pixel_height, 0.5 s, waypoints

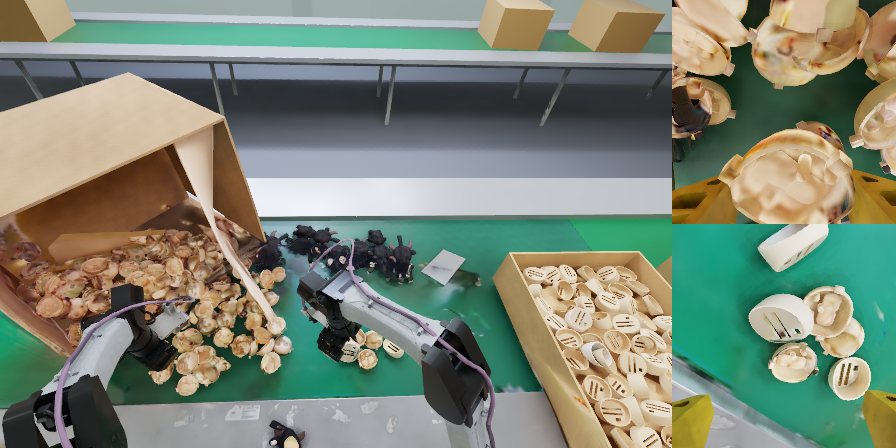R 48 776 358, 15 98 11, 57 -18 80, 78. L -421 808 328, -11 98 18, 86 18 -47, 51. Camera 907, 2 72 70, 100 -3 0

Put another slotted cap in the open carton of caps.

R343339121499500493501 L155341112510507503470
